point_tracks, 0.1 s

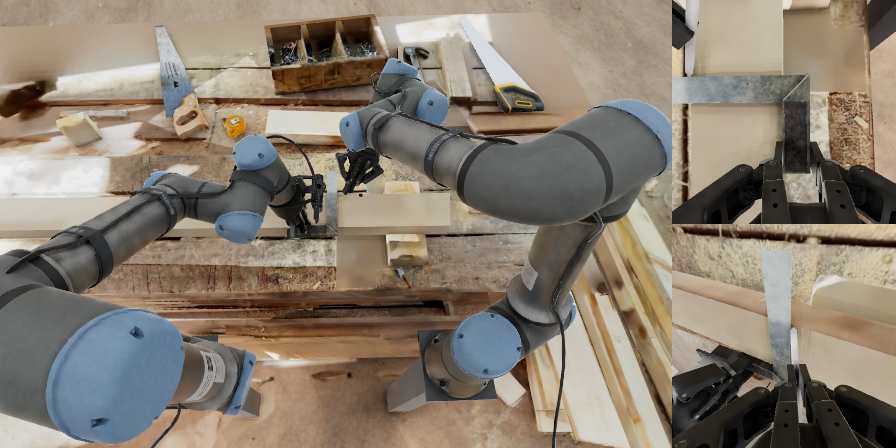R 31 -87 1021, -37 83 42, 90 21 38, 6. L -76 10 1002, 26 46 85, 0 88 -48, 27. Camera 989, 1 -48 -88
0: (367.4, 146.7, 0.971)
1: (343.6, 188.5, 1.016)
2: (352.8, 191.0, 1.026)
10: (288.4, 203.7, 0.901)
11: (305.2, 236.5, 0.991)
12: (305.9, 219.9, 1.014)

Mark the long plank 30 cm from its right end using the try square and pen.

0: (367.3, 146.6, 0.971)
1: (344.6, 188.7, 1.017)
2: (351.7, 190.6, 1.025)
10: (288.5, 203.7, 0.901)
11: (305.3, 233.3, 0.995)
12: (305.8, 223.0, 1.009)
